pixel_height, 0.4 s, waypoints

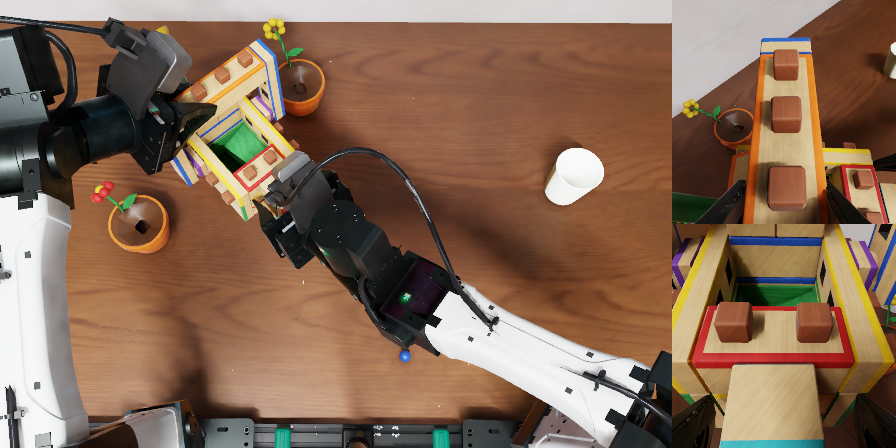R -70 659 282, -61 37 71, 75 -2 66, 65. L -153 540 338, 64 51 57, 66 0 -75, 31. Camera 901, 0 94 34, 100 0 0

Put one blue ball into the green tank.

R299209238498501497501 L199103362500500499469
